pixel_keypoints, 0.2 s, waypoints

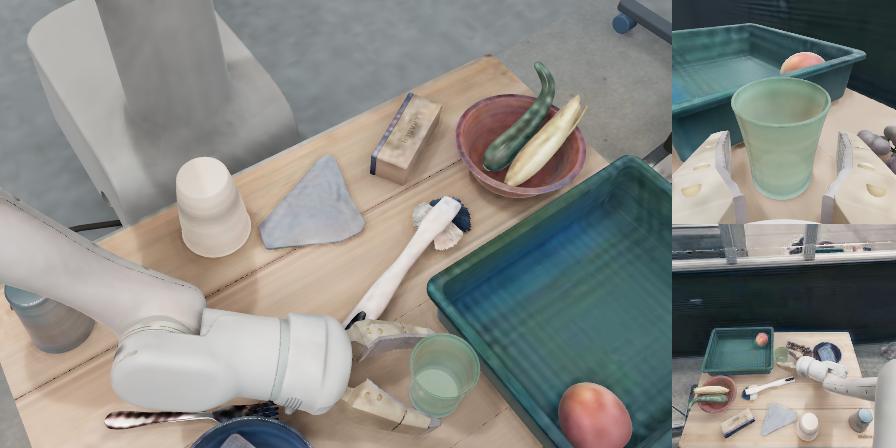R 96 163 684, 97 18 19, -5 84 -55, 93. Camera 707, 0 -55 -84

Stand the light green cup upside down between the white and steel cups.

R498714513606688497609790529
